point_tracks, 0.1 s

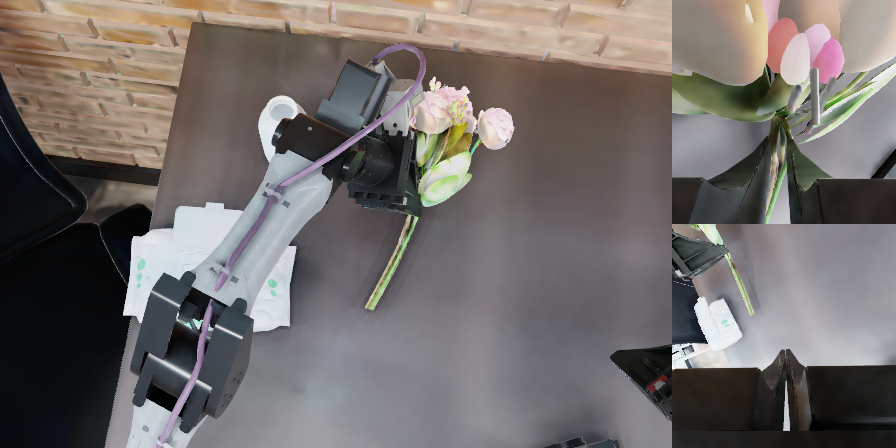R 308 140 884, -32 -44 84, 56 63 54, 0. L 96 -24 1065, 62 14 77, 77 11 -63, 11. Camera 1056, 0 -30 -95
0: (705.2, 430.1, 0.783)
1: (623.3, 351.5, 0.879)
2: (630.3, 361.7, 0.890)
10: (354.7, 188.9, 0.972)
11: (421.7, 205.9, 1.055)
12: (401.7, 203.7, 1.074)

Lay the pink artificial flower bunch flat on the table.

0: (705.1, 430.0, 0.783)
1: (623.2, 351.4, 0.879)
2: (630.1, 361.6, 0.889)
10: (354.5, 192.8, 0.979)
11: (417.2, 211.2, 1.065)
12: (404.4, 209.8, 1.078)
